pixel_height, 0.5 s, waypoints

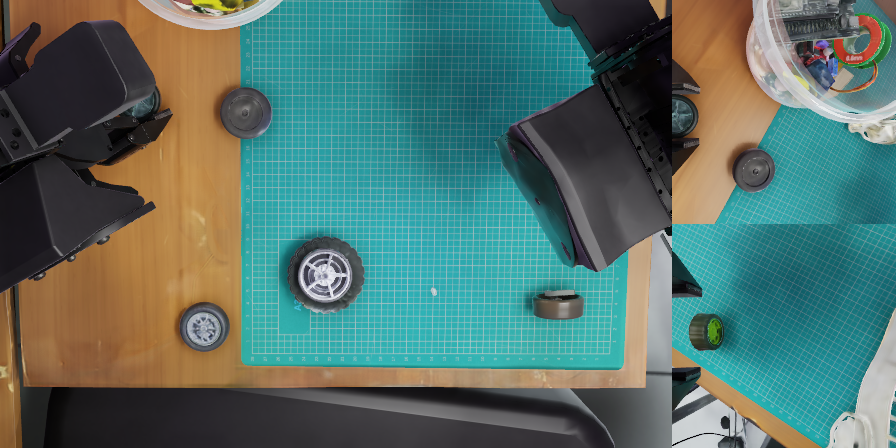R 200 649 -27, 7 99 -12, 88 0 48, 52. L -133 694 12, 43 87 24, 49 0 -87, 34. Camera 712, 2 99 -12, 100 -2 0

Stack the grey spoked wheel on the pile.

R601154062500500500501 L189155061500500500488
